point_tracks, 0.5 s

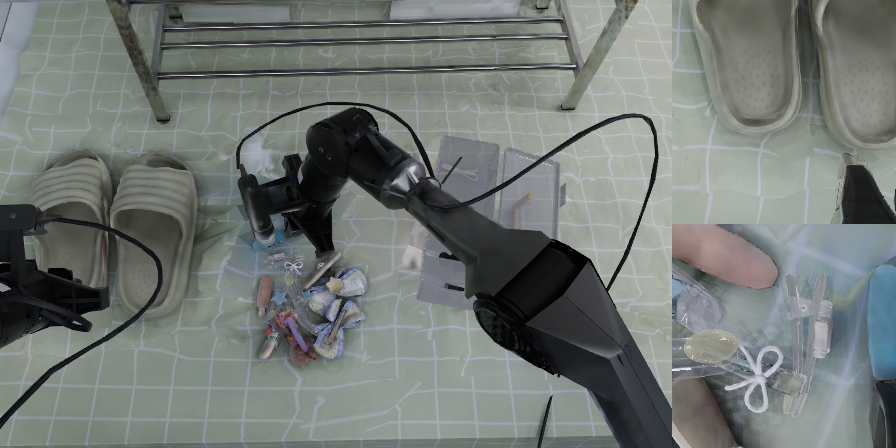R -58 5 828, -30 42 86, -35 -89 31, 0. L -288 66 631, -1 -6 100, 100 -2 0, 20. Camera 761, 0 -45 -89
0: (317.1, 186.8, 0.725)
1: (296.2, 234.0, 0.825)
2: (291.5, 221.2, 0.831)
10: (-0.4, 309.6, 0.512)
11: (81.9, 285.8, 0.631)
12: (43.8, 286.8, 0.631)

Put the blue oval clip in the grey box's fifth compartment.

0: (310.3, 191.6, 0.713)
1: (300.4, 238.0, 0.819)
2: (291.6, 212.2, 0.829)
10: (-0.4, 309.6, 0.511)
11: (81.5, 285.9, 0.631)
12: (44.1, 286.7, 0.631)
